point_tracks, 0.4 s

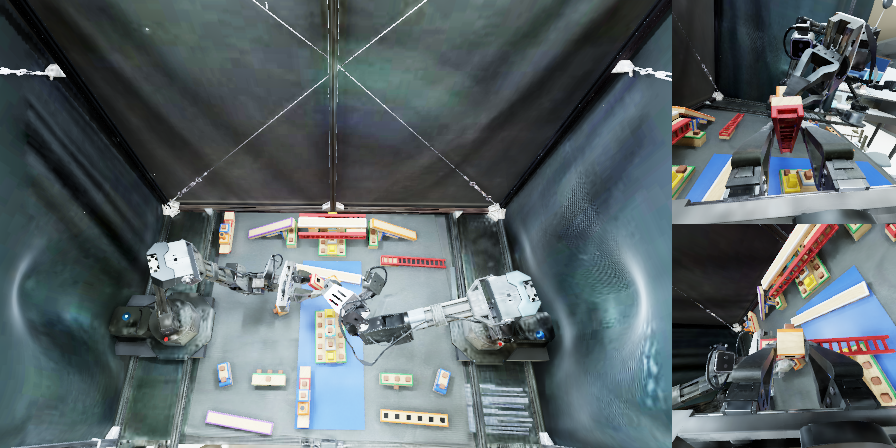R -12 171 1068, -36 -38 85, 62 58 52, 31. L -44 181 1095, 98 -2 -18, -11 75 -65, 31. Camera 1233, 1 -45 -89
0: (348.1, 310.0, 0.965)
1: (325.8, 280.7, 1.054)
2: (337.3, 289.9, 1.081)
10: (280.5, 286.6, 1.117)
11: (319.3, 294.9, 1.079)
12: (321.7, 279.5, 1.112)

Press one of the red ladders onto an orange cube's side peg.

0: (347.8, 310.0, 0.966)
1: (328.7, 283.2, 1.061)
2: (333.2, 286.6, 1.072)
10: (280.2, 287.1, 1.116)
11: (319.5, 291.8, 1.085)
12: (320.7, 285.7, 1.098)
